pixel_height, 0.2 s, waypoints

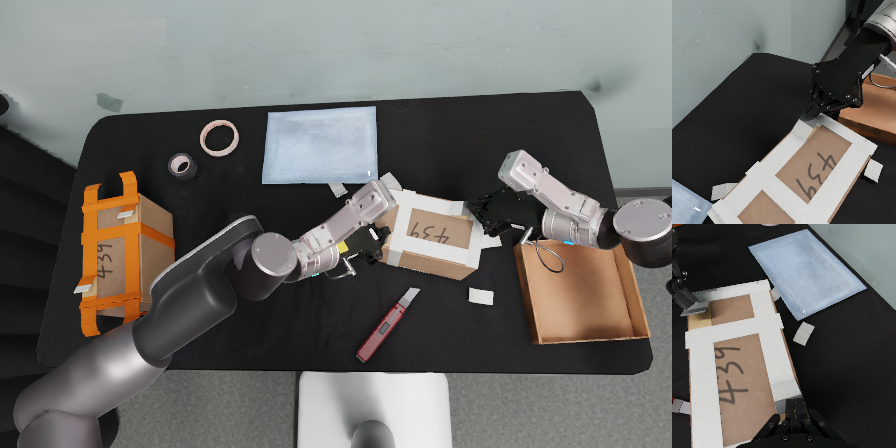R 182 681 231, -66 63 40, 51 -1 86, 0. L 29 682 185, 68 63 39, 49 1 -87, 0. Camera 863, -8 96 29, 100 8 0

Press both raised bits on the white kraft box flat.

R466212149500501501500 L383240147499500500501
